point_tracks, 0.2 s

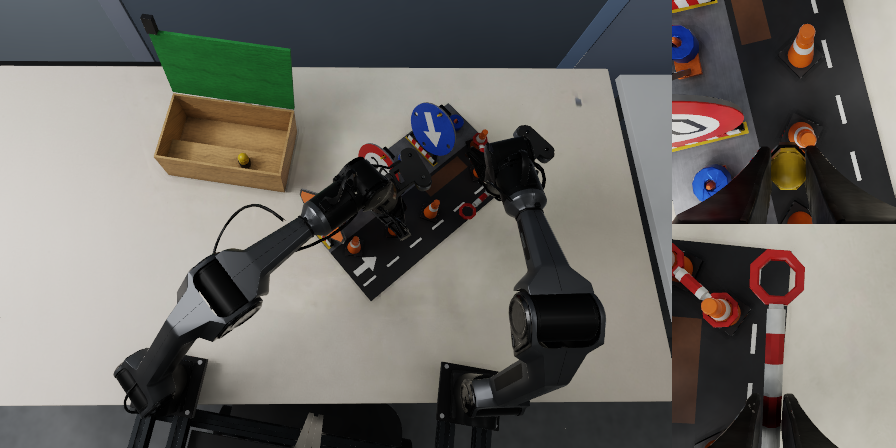R 326 -79 912, 22 6 97, 66 72 -20, 10. L 115 -38 887, 37 11 92, 44 85 -28, 20. Camera 970, 1 -30 -95
0: (504.3, 175.5, 0.795)
1: (490.6, 180.1, 0.915)
2: (501.5, 190.6, 0.909)
10: (376.7, 194.3, 0.776)
11: (398.7, 213.3, 0.881)
12: (389.0, 196.3, 0.893)

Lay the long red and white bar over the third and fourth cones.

0: (490.4, 165.3, 0.806)
1: (481.6, 171.7, 0.924)
2: (488.4, 178.8, 0.921)
10: (385.1, 201.3, 0.782)
11: (403.4, 215.3, 0.890)
12: (399.0, 206.6, 0.895)
